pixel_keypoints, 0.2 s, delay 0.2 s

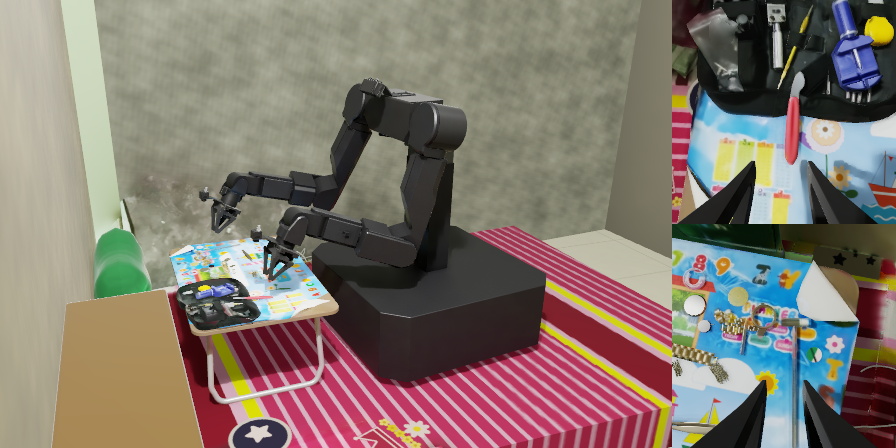R -399 15 2037, -42 90 4, -53 -28 80, 28. L -185 138 1703, -45 89 9, -44 -31 85, 39. Base. Camera 796, 0 -94 -34

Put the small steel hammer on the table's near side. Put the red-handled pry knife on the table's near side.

R395467505383520503377512507 L450527507427575511435590507
